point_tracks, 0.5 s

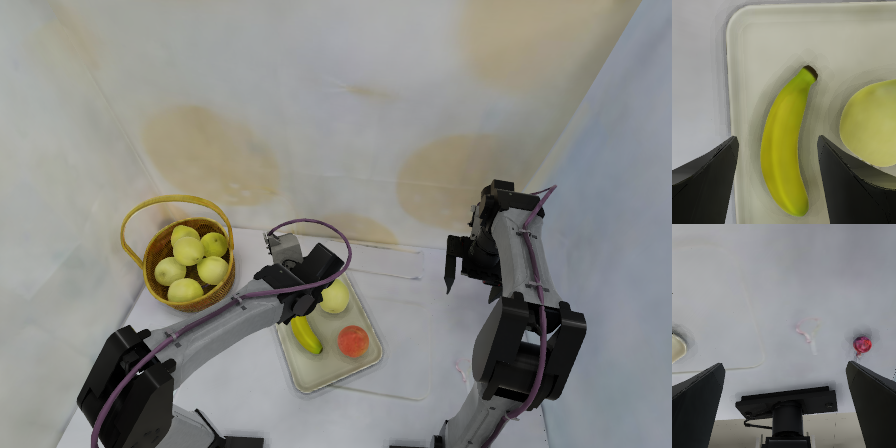R 288 145 765, 3 58 81, 97 19 -16, 85. L -98 163 803, -25 -2 97, 93 -28 23, 55. Camera 850, -1 -62 -78
0: (487.4, 263.8, 0.668)
1: (444.7, 285.8, 0.774)
2: (494.8, 296.5, 0.757)
10: (300.7, 309.0, 0.686)
11: (308.6, 290.4, 0.811)
12: (276.6, 301.3, 0.794)

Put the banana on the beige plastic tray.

0: (487.4, 263.8, 0.668)
1: (444.3, 285.7, 0.774)
2: (495.3, 296.6, 0.756)
10: (298.8, 306.8, 0.680)
11: (308.3, 287.8, 0.805)
12: (276.1, 299.0, 0.789)
